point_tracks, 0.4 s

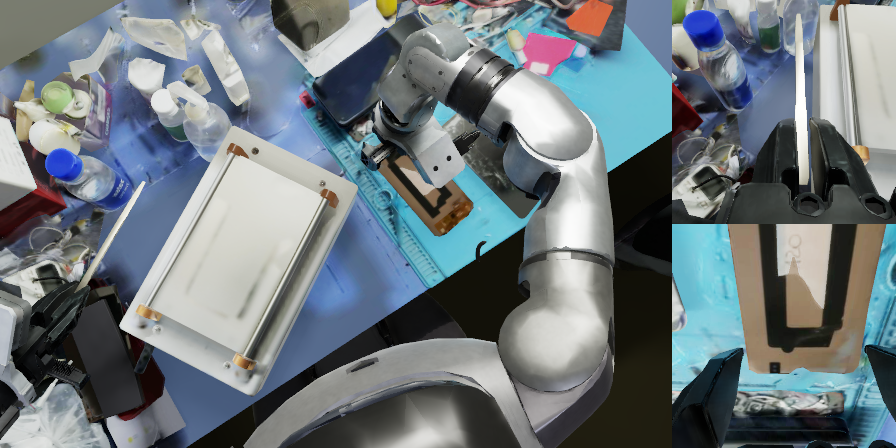R 76 -103 742, -1 19 98, -77 62 -13, 71. L -258 68 554, 33 -62 71, 92 39 -8, 7. Camera 724, 0 -19 -98
0: (404.3, 111.7, 0.624)
1: (418.9, 126.1, 0.748)
2: (366.6, 167.6, 0.736)
10: (-18.3, 393.6, 0.469)
11: (87.8, 297.5, 0.553)
12: (63.9, 286.7, 0.555)

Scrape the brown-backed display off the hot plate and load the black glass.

0: (405.6, 108.3, 0.616)
1: (423.8, 120.6, 0.739)
2: (365.0, 167.5, 0.728)
10: (-18.1, 393.6, 0.469)
11: (84.8, 296.2, 0.553)
12: (67.1, 288.2, 0.555)
